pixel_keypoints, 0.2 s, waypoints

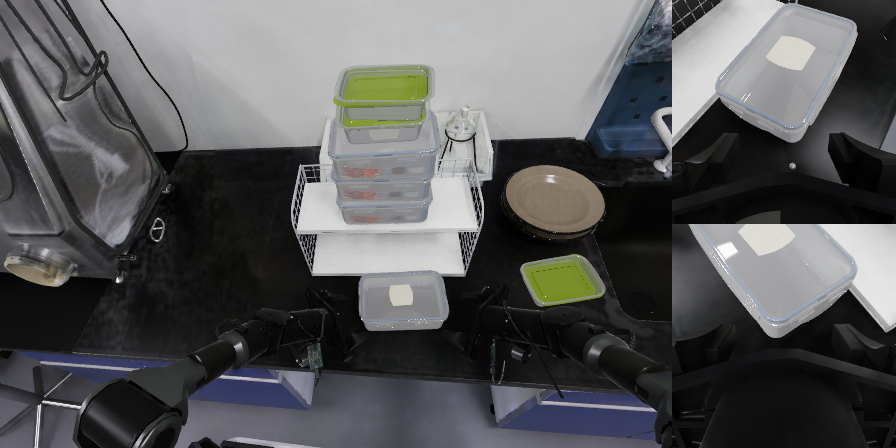R 259 195 741, -45 12 88, 59 -70 40, 85. L 32 205 769, 70 8 71, 48 68 -55, 84. Camera 813, -13 -60 -79

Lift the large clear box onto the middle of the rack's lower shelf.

R660640541602667530624605537 L482646529534672522510611529
